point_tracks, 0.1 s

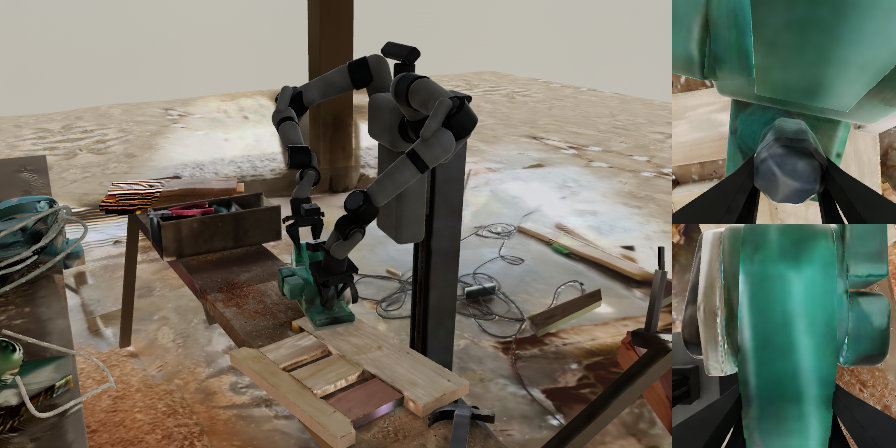R -73 66 1817, 15 98 -10, -95 12 -29, 42. L -15 173 1672, -12 83 54, 87 -18 46, 35. Camera 871, 0 -94 -34
0: (301.2, 204.1, 1.828)
1: (319.3, 247.8, 1.825)
2: (296.4, 250.9, 1.808)
10: (335.4, 256.0, 1.606)
11: (339.7, 293.8, 1.684)
12: (319.5, 299.0, 1.659)

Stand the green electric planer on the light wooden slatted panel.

0: (309.5, 212.3, 1.767)
1: (328.1, 256.9, 1.767)
2: (309.9, 260.4, 1.747)
10: (360.2, 265.3, 1.560)
11: (359.1, 304.2, 1.635)
12: (344.3, 309.5, 1.611)
